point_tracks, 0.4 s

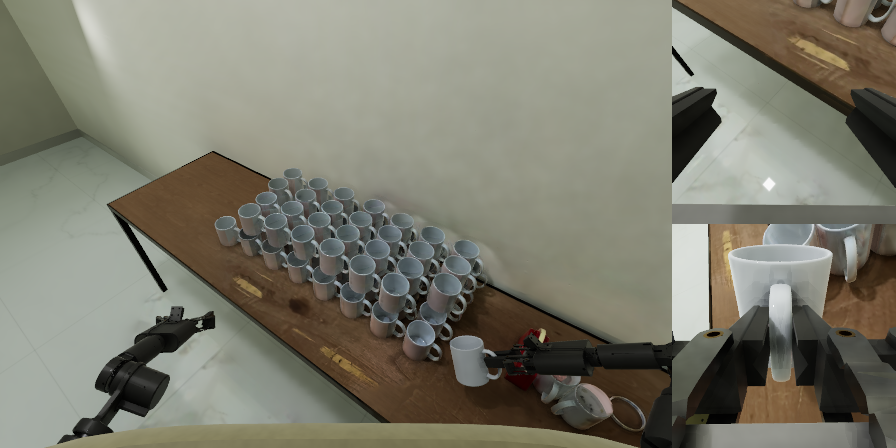R 392 336 795, -64 32 70, 69 -18 70, 13. L -397 258 908, 0 -3 100, 100 -1 0, 77. Base. Camera 972, 0 -73 -68
0: (546.8, 358.1, 0.710)
1: (491.5, 362.7, 0.783)
2: (496.0, 356.3, 0.806)
10: (174.7, 330.2, 0.788)
11: (213.2, 314.9, 0.908)
12: (179.0, 315.2, 0.908)
base: (0.000, 0.000, 0.000)

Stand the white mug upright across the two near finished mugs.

0: (546.6, 360.7, 0.711)
1: (489.3, 352.8, 0.790)
2: (492.0, 348.1, 0.804)
10: (174.7, 330.2, 0.788)
11: (213.2, 314.8, 0.908)
12: (179.0, 315.2, 0.908)
